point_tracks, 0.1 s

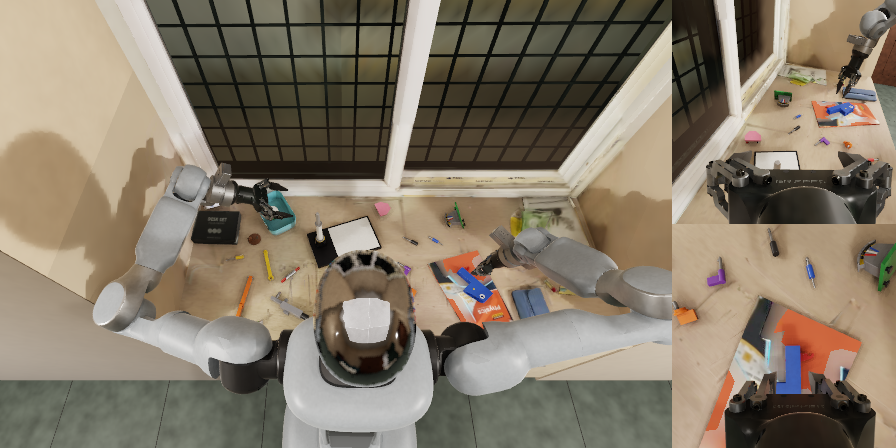R 479 155 1295, -18 32 93, 75 -57 34, 38. L -138 -65 1159, 86 13 50, 21 80 -56, 102. Camera 1309, -2 -50 -86
0: (496.2, 261.1, 1.183)
1: (470.8, 274.4, 1.285)
2: (481.3, 264.1, 1.305)
10: (252.9, 196.3, 1.100)
11: (293.8, 218.4, 1.125)
12: (288.0, 187.9, 1.194)

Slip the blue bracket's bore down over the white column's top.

0: (495.5, 264.8, 1.198)
1: (470.8, 278.0, 1.300)
2: (481.2, 267.7, 1.320)
10: (252.9, 196.3, 1.099)
11: (293.8, 218.3, 1.125)
12: (288.0, 187.9, 1.194)
